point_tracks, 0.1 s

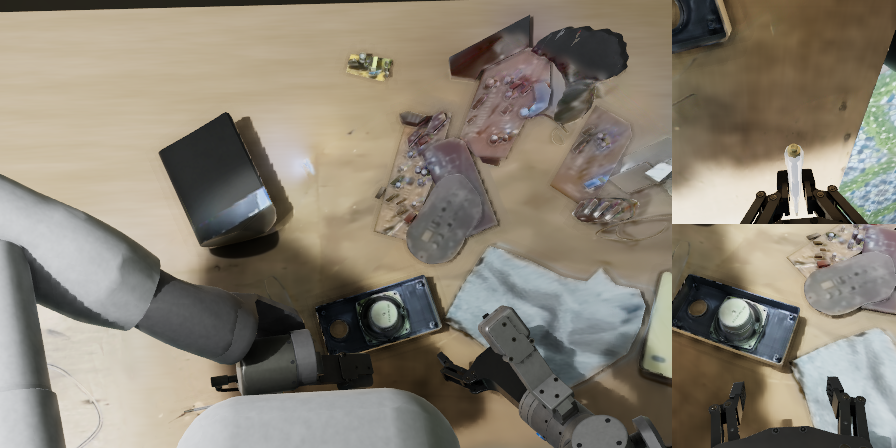R 172 152 1087, -45 -37 81, 78 -61 15, 72. L -108 227 1094, -17 34 92, 16 93 -32, 12. Camera 1172, 0 -24 -97
0: (526.8, 390.4, 0.989)
1: (441.4, 363.6, 1.080)
2: (494.4, 318.9, 1.094)
10: (261.5, 381.9, 0.984)
11: (255.2, 409.7, 1.089)
12: (252.0, 385.2, 1.100)

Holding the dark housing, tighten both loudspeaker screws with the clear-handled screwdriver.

0: (526.7, 390.4, 0.990)
1: (441.1, 363.9, 1.080)
2: (494.5, 318.8, 1.094)
10: (263.5, 383.1, 0.996)
11: (251.8, 403.9, 1.104)
12: (249.7, 388.7, 1.109)
